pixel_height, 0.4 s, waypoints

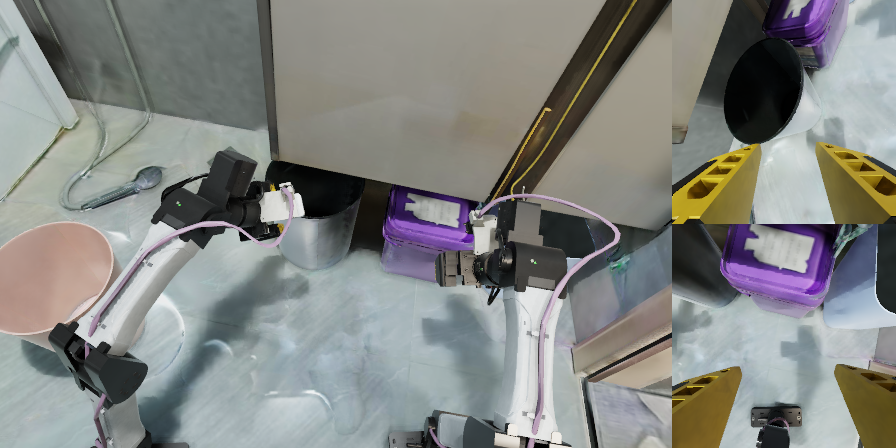R 302 700 396, -1 89 46, 100 -1 5, 94. L -83 686 510, 46 70 55, 23 50 -83, 54. Camera 1010, 5 82 58, 100 -6 0

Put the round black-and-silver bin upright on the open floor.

R470270310 L290217312494518504501
